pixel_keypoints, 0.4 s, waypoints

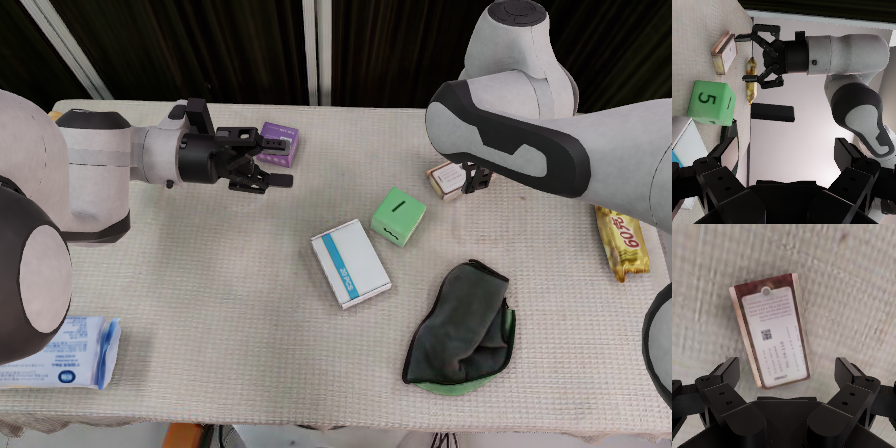R 217 -98 887, 0 48 88, 27 84 -46, 85. L -73 -88 753, 100 8 0, 3 -44 -90, 85. Camera 843, 1 -36 -93

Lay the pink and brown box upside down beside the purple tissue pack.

R638367504605383504636457519 L380402505456386495461437506
